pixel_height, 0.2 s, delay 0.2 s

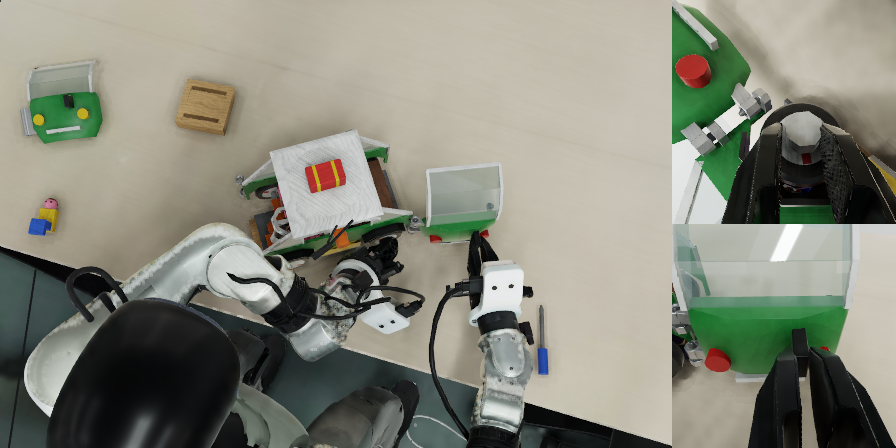R 190 856 240, -10 22 97, 99 -1 10, 8. L 69 891 246, 46 61 64, -68 71 -18, 21. Camera 928, 0 95 30, 100 0 0

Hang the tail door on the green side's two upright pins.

R478244076501501499492 L386248037500500500479
